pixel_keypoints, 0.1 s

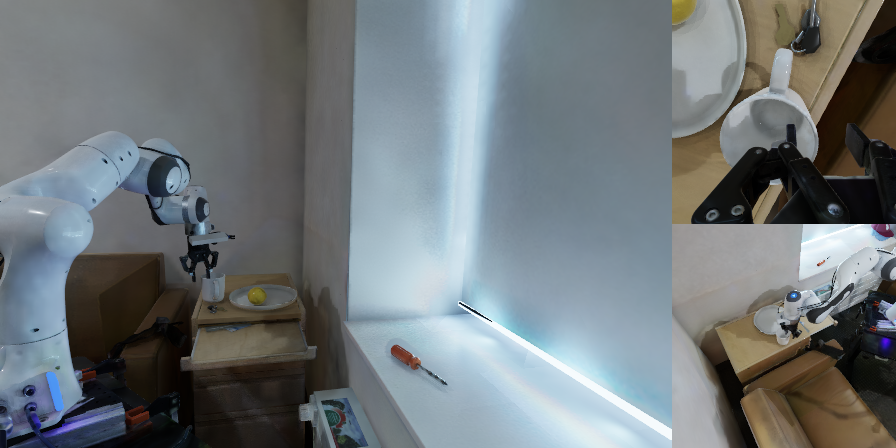R -508 203 1483, 3 99 14, -79 11 -60, 50. Camera 550, 2 -99 -13

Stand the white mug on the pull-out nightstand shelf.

R365538504374582503359586508
